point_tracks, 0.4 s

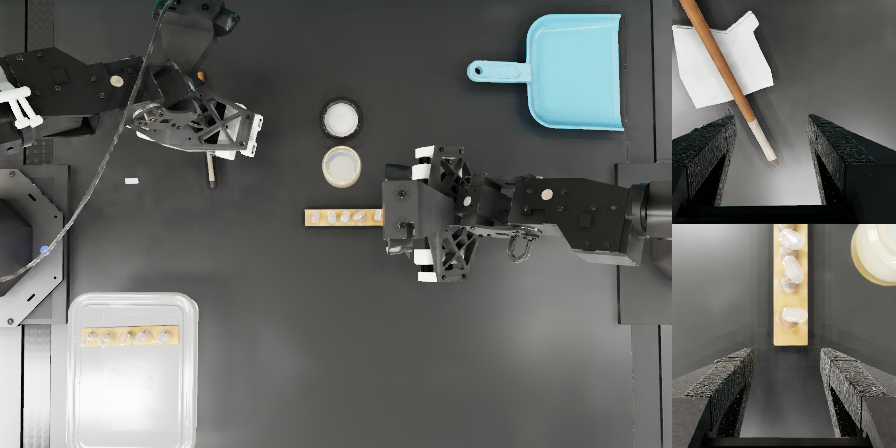R 81 -8 743, -51 4 86, -1 -100 3, 39. L -151 -111 730, 12 3 99, 96 24 -13, 38. Camera 778, -1 -3 -100
0: (468.5, 212.4, 0.640)
1: (401.5, 241.3, 0.742)
2: (400.6, 193.9, 0.744)
10: (174.3, 112.7, 0.611)
11: (235.0, 138.8, 0.727)
12: (191.0, 128.4, 0.734)

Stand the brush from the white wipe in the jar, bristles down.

0: (453.3, 210.3, 0.655)
1: (387.8, 237.8, 0.755)
2: (387.3, 192.5, 0.757)
10: (167.8, 90.7, 0.603)
11: (226.1, 116.0, 0.720)
12: (179.4, 115.1, 0.725)
